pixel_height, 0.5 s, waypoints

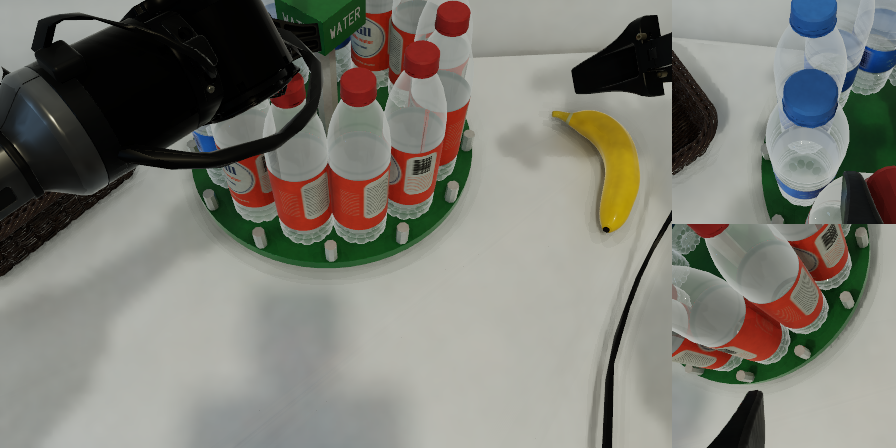R 231 336 359, -53 73 43, 83 34 44, 100. L -108 323 381, -17 67 73, 98 3 21, 30. Camera 587, -3 84 54, 100 4 0

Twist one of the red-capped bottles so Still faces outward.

R626071252 L218055261503484498517
